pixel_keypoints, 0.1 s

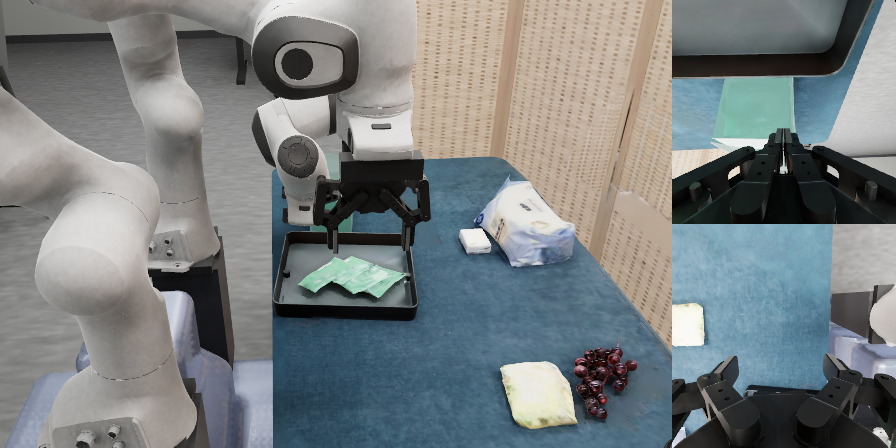R 45 28 800, 0 87 50, -100 4 -6, 85. L -48 -51 1339, 5 19 98, -100 -3 5, 2. Camera 722, -1 -87 -49

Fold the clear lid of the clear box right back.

L473445506475464505482464506
